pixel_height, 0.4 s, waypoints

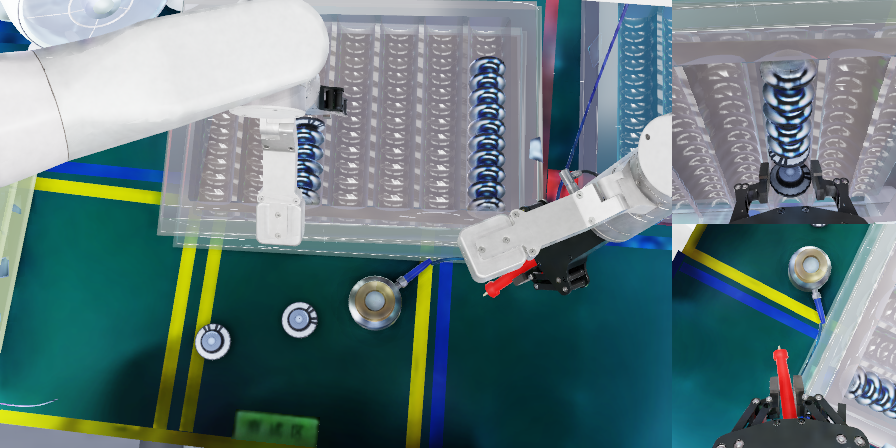R 134 777 142, -38 91 -18, -41 0 91, 13. L -84 803 324, 1 97 23, -100 0 5, 39. Camera 890, -6 97 23, 100 6 0

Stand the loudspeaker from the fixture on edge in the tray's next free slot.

R522267113501500500487 L306112077500500500461
